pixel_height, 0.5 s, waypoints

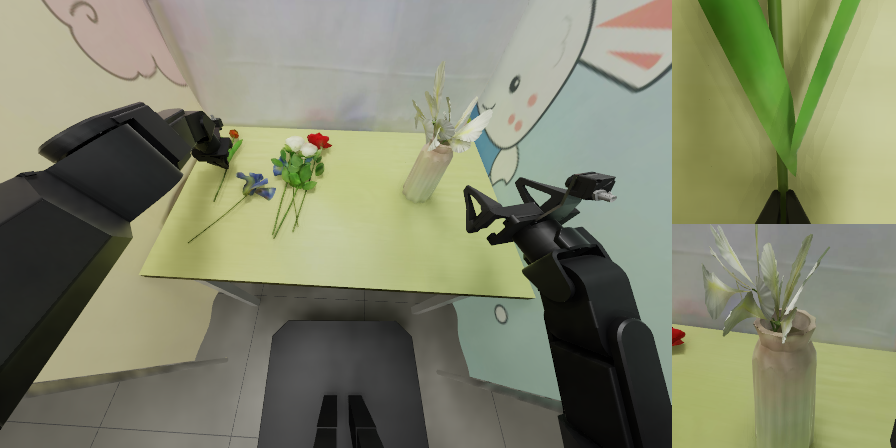R 281 289 236, -18 11 98, 98 0 18, 99. L -367 508 512, 0 99 13, 100 0 2, 2. Base. Camera 528, 0 87 49, 100 0 0

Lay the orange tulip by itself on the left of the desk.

R496189237501500501501 L227167010500499501498
